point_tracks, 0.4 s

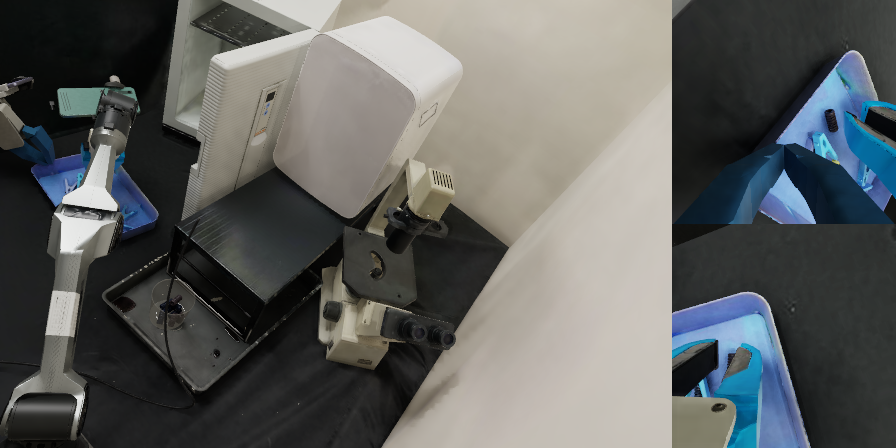R -579 -141 1115, -55 22 80, 81 -6 58, 20. L -675 -151 1071, 26 57 78, 96 -22 -16, 0. Camera 900, 35 -66 -67
0: (106.3, 148.8, 1.019)
1: (89.6, 166.1, 1.103)
2: (108.0, 166.3, 1.126)
10: (6.6, 121.8, 0.978)
11: (52.2, 158.8, 1.070)
12: (44.9, 160.9, 1.073)

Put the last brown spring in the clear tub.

0: (106.2, 157.6, 1.036)
1: (89.1, 174.1, 1.119)
2: (107.3, 174.2, 1.143)
10: (6.1, 122.5, 0.978)
11: (51.1, 159.5, 1.071)
12: (43.7, 161.5, 1.074)
